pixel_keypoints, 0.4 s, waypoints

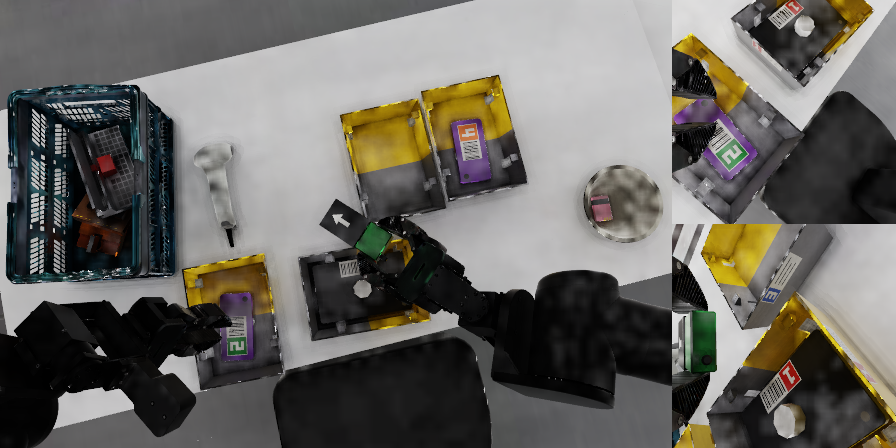R 63 29 735, -49 -33 80, -54 84 2, 50. L -183 158 701, 41 14 90, -57 81 14, 21. Camera 853, -1 -12 -99

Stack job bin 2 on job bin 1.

R597479544567424541553437538 L295648521341660521360646520
